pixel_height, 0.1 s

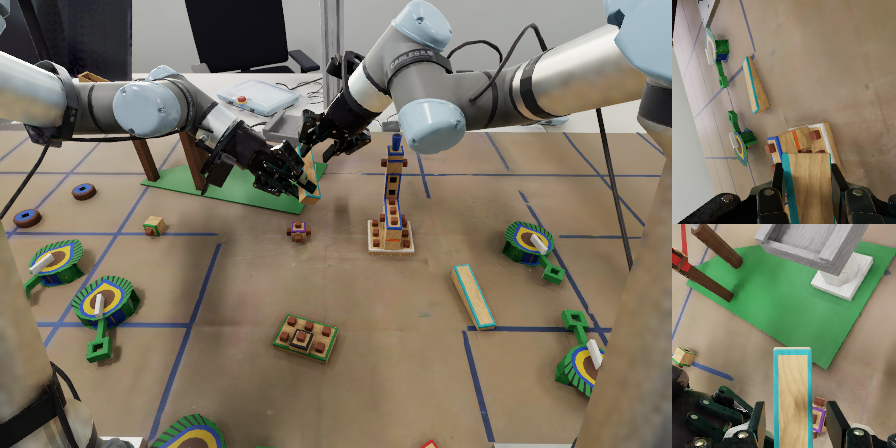R -42 386 635, -52 81 29, 85 44 29, 46. L -61 436 581, 79 58 -20, -51 81 29, 32. Camera 587, 0 67 75, 100 1 0

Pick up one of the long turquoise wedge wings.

R314155197500500500507 L306191151500500500468
